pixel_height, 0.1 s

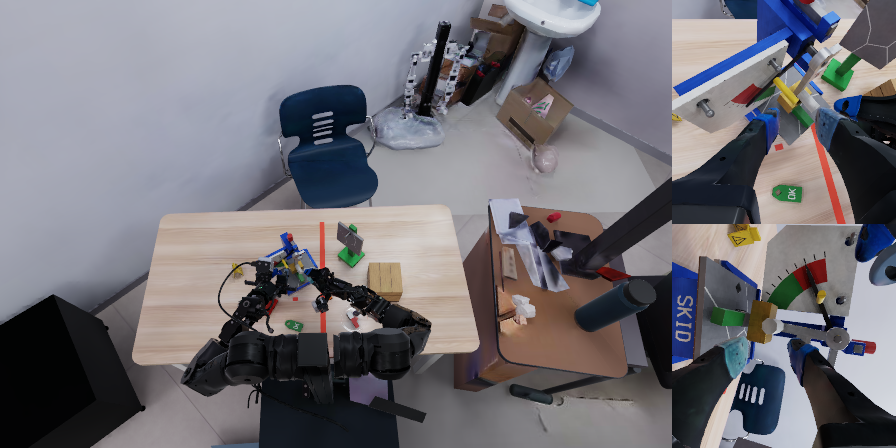R -98 1197 496, -85 22 48, -19 -98 10, 31. L -176 1128 479, 28 56 78, 96 -19 -21, 28. Camera 1368, 0 87 50, 100 0 0

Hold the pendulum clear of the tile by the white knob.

R307274173500499500501 L283287191500493475499
